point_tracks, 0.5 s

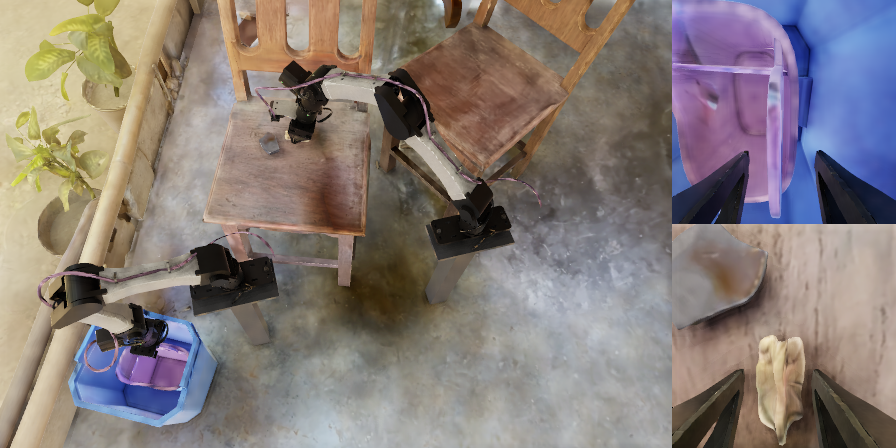R -115 -264 1420, -35 39 85, 12 -89 45, 49. L -535 351 1443, -11 42 90, 16 -89 43, 46. Camera 1166, 0 -45 -89
0: (308.7, 108.5, 1.317)
1: (294.3, 142.5, 1.404)
2: (298.0, 123.4, 1.435)
10: (144.3, 334.4, 1.335)
11: (157.6, 332.3, 1.457)
12: (150.4, 354.5, 1.429)

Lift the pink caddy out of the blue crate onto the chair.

0: (308.7, 108.5, 1.317)
1: (294.3, 142.6, 1.404)
2: (298.1, 123.3, 1.436)
10: (142.3, 334.9, 1.332)
11: (152.2, 340.5, 1.444)
12: (150.0, 347.3, 1.435)
